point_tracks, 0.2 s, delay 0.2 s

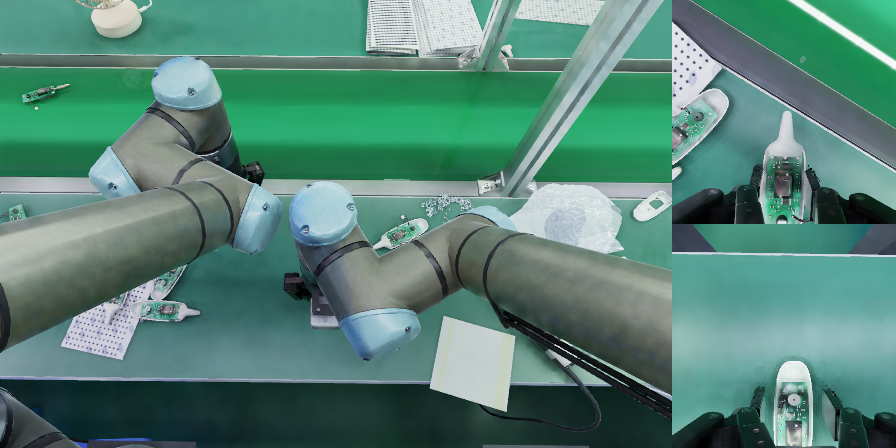R -11 129 765, 0 46 89, -100 0 1, 50. L -186 -31 819, 0 45 89, 88 -42 21, 35. Camera 770, 0 -45 -89
0: (328.4, 274.4, 0.658)
1: (350.0, 299.5, 0.764)
2: (309.4, 299.4, 0.765)
10: (219.3, 171.1, 0.712)
11: (248.5, 201.2, 0.825)
12: (220.8, 213.4, 0.813)

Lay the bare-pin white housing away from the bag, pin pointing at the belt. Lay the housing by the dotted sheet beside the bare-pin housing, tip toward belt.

0: (368.6, 264.5, 0.605)
1: (384.4, 289.4, 0.714)
2: (343.0, 295.5, 0.709)
10: (224.4, 184.7, 0.702)
11: (244.9, 218.7, 0.810)
12: (233.8, 220.6, 0.808)
